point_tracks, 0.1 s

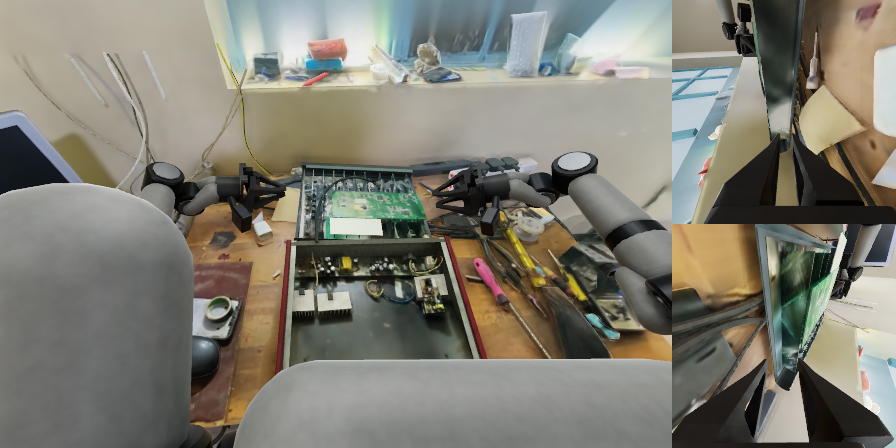R 236 -58 616, -88 15 46, -45 -62 -65, 37. L -128 -76 624, 92 -2 39, -27 69 68, 14. Base. Camera 451, 0 -70 -72
0: (500.0, 187.4, 0.561)
1: (441.7, 206.8, 0.634)
2: (436.8, 189.9, 0.597)
10: (224.6, 189.5, 0.578)
11: (279.6, 196.7, 0.635)
12: (281.6, 185.3, 0.612)
base: (0.000, 0.000, 0.000)

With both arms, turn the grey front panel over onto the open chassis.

0: (499.9, 187.2, 0.562)
1: (441.8, 206.4, 0.636)
2: (436.9, 189.3, 0.599)
10: (223.3, 188.2, 0.578)
11: (278.0, 196.2, 0.638)
12: (280.3, 184.8, 0.615)
